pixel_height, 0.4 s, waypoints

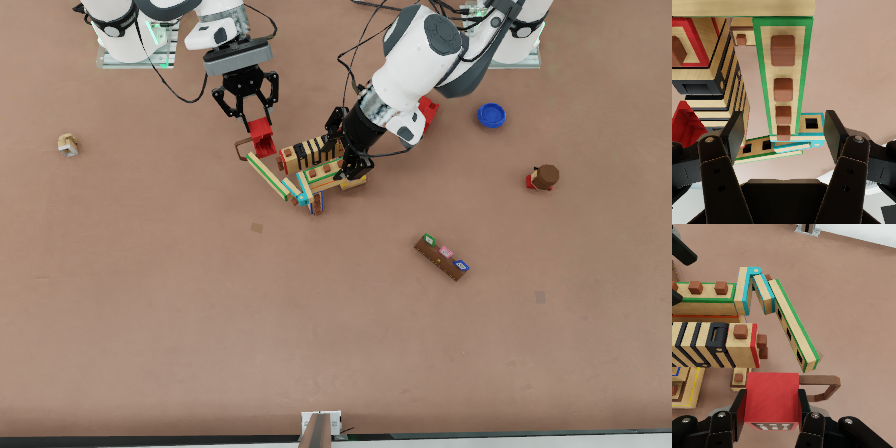R -153 836 506, 23 77 -59, -93 0 -36, 45. L 4 836 413, -46 87 -18, 36 0 -93, 66. Camera 1050, 1 95 32, 100 -2 0

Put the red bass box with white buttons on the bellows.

R258123213500500499459 L326171194500499500499
